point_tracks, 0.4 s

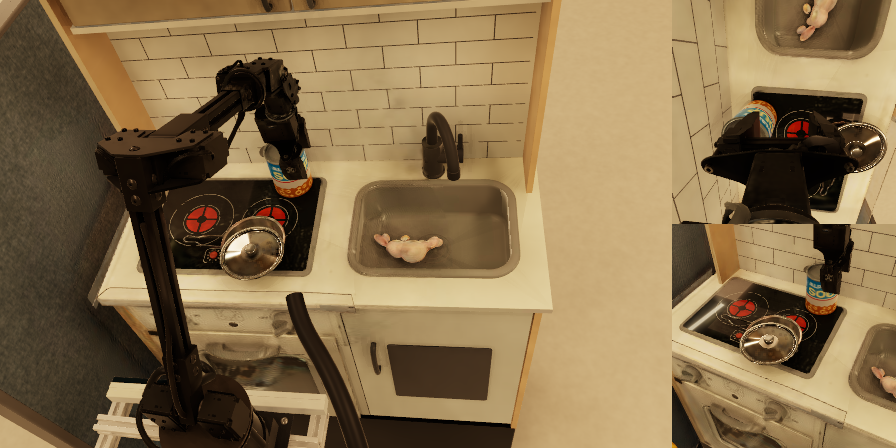R -54 -94 861, 18 54 82, -6 84 -54, 49. Camera 715, -15 -62 -77
0: (277.0, 98.7, 0.762)
1: (300.6, 139.8, 0.880)
2: (296.3, 177.5, 0.842)

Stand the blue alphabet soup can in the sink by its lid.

0: (243.7, 88.1, 0.783)
1: (270.5, 127.4, 0.901)
2: (265.9, 165.0, 0.865)
